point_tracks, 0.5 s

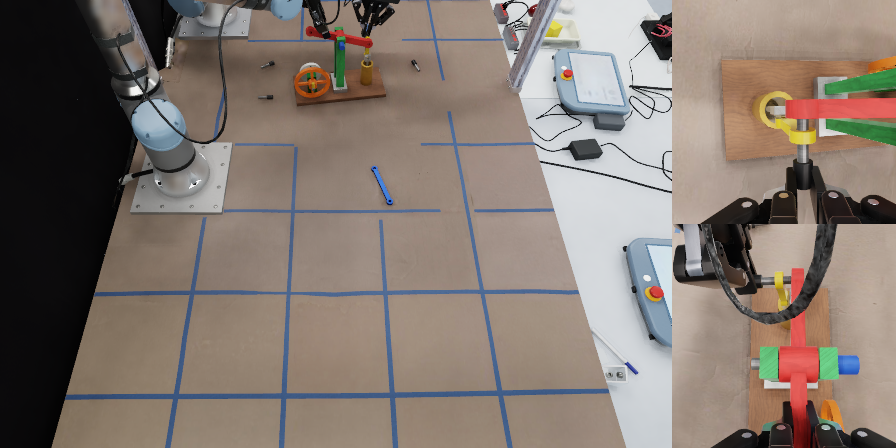R -29 -551 1275, 32 43 84, 14 86 -49, 13. L 92 -586 1349, -23 64 73, -96 -3 -28, 13. Camera 1018, 0 -51 -86
0: (310.4, -3.2, 1.174)
1: (325.2, 29.2, 1.283)
2: (326.6, 36.4, 1.267)
10: (377.8, -8.3, 1.261)
11: (360.9, 31.2, 1.344)
12: (371.2, 32.8, 1.353)

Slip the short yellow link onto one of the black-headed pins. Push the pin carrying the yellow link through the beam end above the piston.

0: (310.4, -3.1, 1.174)
1: (325.4, 30.6, 1.280)
2: (326.3, 35.1, 1.270)
10: (378.7, -7.8, 1.249)
11: (363.0, 30.5, 1.340)
12: (369.2, 31.4, 1.346)
